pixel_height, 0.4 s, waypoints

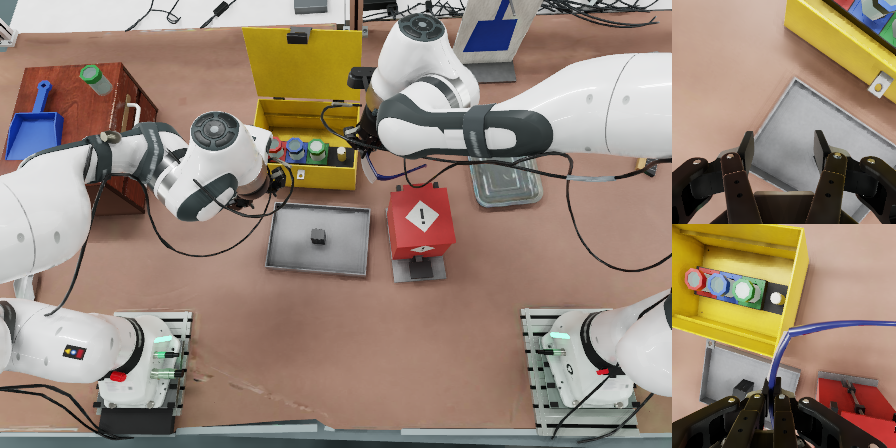R 29 816 448, -22 98 -5, 97 22 11, 8. L -210 857 356, -3 99 11, 88 -3 47, 55. Camera 1038, -4 95 32, 100 5 0

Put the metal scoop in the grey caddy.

R315196201503524496493 L212170249482445492501
